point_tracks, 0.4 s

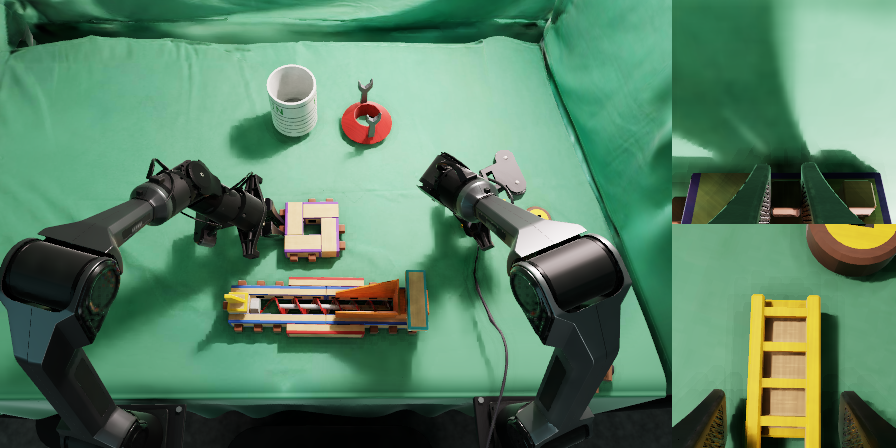R 260 -20 905, 47 20 86, 28 89 -36, 49. L -106 10 895, 49 33 81, -2 -92 38, 13. Camera 851, 1 -38 -92
0: (463.3, 196.4, 0.802)
1: (472.7, 196.4, 0.918)
2: (487.2, 230.3, 0.893)
10: (233.0, 205.5, 0.798)
11: (277.1, 220.8, 0.902)
12: (276.7, 238.0, 0.889)

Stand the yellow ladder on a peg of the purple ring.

0: (463.9, 196.6, 0.805)
1: (473.4, 196.8, 0.921)
2: (487.7, 230.8, 0.896)
10: (233.0, 205.5, 0.798)
11: (277.0, 224.2, 0.899)
12: (276.7, 234.6, 0.891)
